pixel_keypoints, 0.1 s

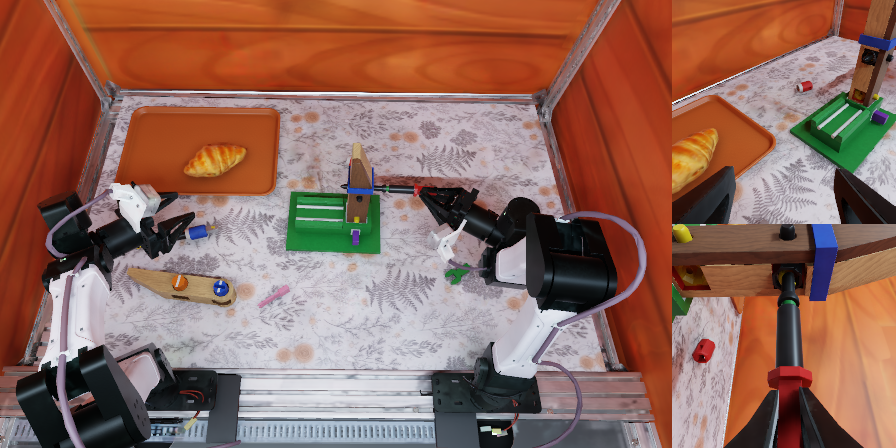R 181 -59 949, -84 -48 24, 3 -49 -87, 13. L -282 -30 855, 71 -45 54, 67 67 -32, 51. Camera 957, 3 -48 -88

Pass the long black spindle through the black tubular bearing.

R638499501584460494586452506 L282521500357496499334454501
